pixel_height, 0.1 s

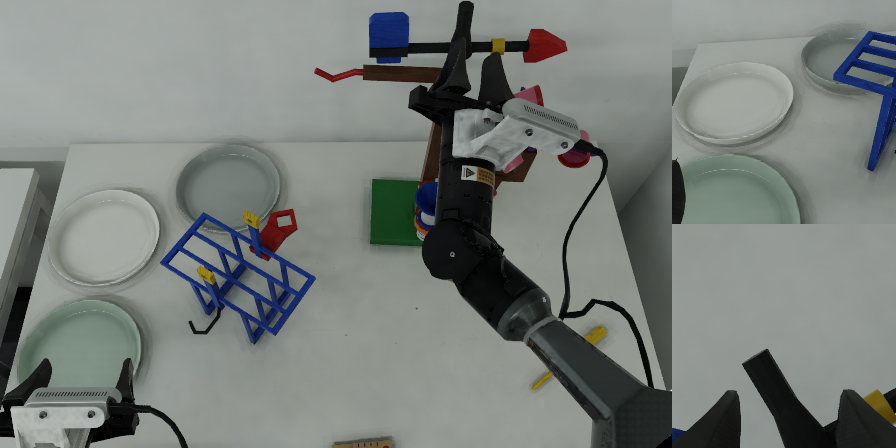R 150 482 483, 13 -25 96, 89 46 0, 39. L -297 704 202, -4 36 93, 100 6 2, 88. Camera 912, 0 87 50, 100 0 0

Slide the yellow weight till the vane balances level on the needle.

R476068423501498523501 L085373208500500500501
